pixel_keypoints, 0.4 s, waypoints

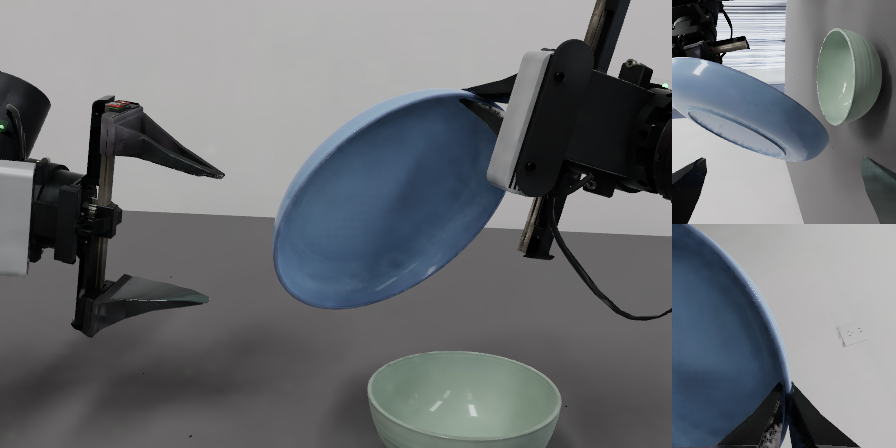R 95 -83 584, -63 -27 73, 27 -95 -12, 4. L -97 9 628, 98 20 -9, -17 94 29, 90. Camera 344, 0 -96 -28

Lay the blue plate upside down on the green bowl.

R832396439657309433664266423 L255458534395613526416404525
